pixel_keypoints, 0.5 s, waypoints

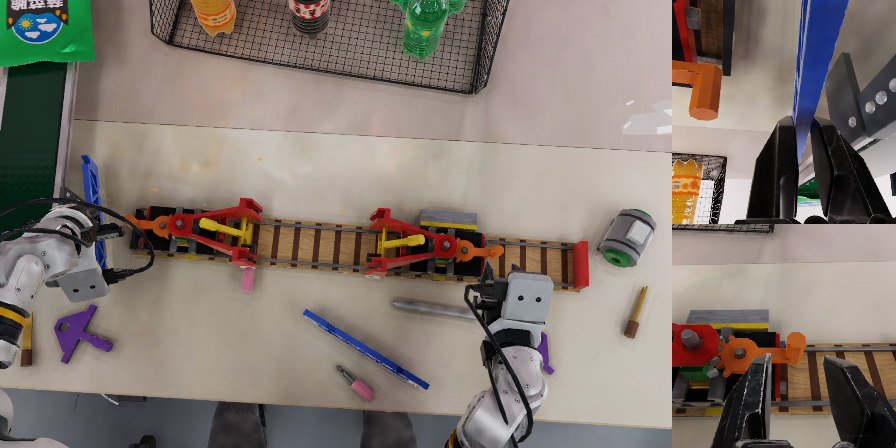R 216 59 777, 7 -71 70, 100 10 0, 29. L -334 -10 807, -13 -23 96, -98 18 -9, 8. Camera 850, 0 -26 -97

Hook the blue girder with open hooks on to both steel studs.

R677684500644565500685570500 L239446349286406371299394359
